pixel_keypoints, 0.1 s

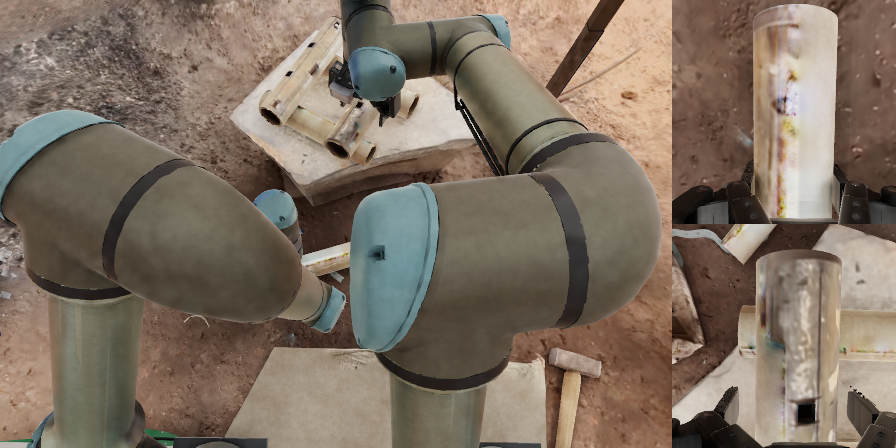R 57 -232 892, 4 37 93, -85 -47 22, 87. L -108 116 1023, 0 45 89, -30 -85 43, 57. Camera 824, -4 -37 -93

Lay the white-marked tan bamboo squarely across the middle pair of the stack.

R533242441554325449510293449 L448536465451556461455577477
